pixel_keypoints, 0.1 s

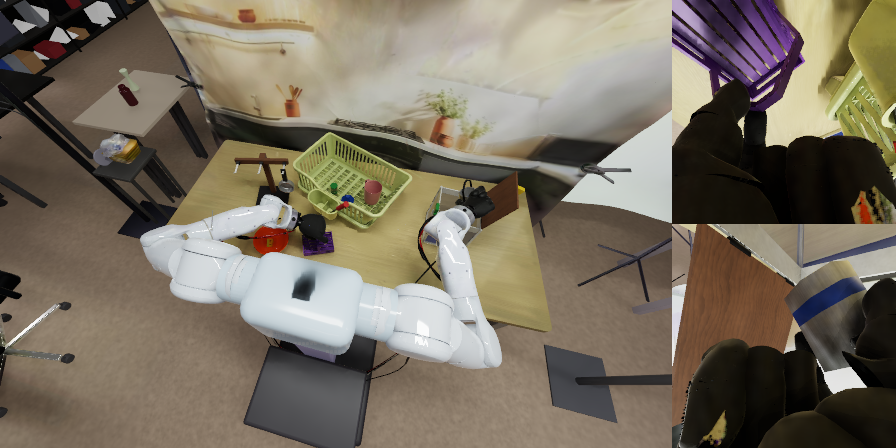R 485 -81 959, 10 -34 94, -93 32 21, 53, tips -2 -102 212, 1 -180 197, -4 -126 111, 10 -126 101, 20 -115 89. L -71 64 1054, 4 72 69, 99 -12 7, 7, tips 19 147 190, 21 157 180, -1 135 104, 16 126 89, 28 121 85. Camera 1042, 0 -52 -86

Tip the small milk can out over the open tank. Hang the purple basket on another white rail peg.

R646476495638463501631468493t500499500m500500500 L479491500483523500480525500t500500500
